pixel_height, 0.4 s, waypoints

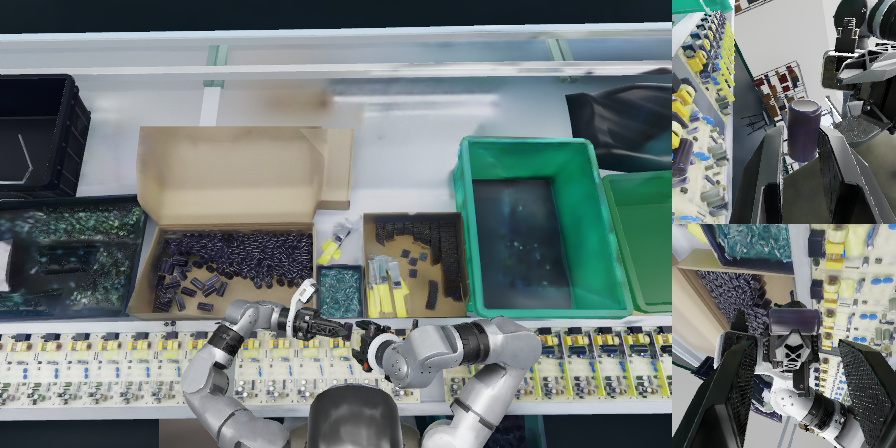R 32 800 113, -44 82 37, -14 34 -93, 45. L 8 832 131, 96 -16 -22, -22 -93 -30, 17. Camera 1006, -1 92 39, 100 1 0

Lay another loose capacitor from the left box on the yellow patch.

R350334180500501500501 L344330173500500500495
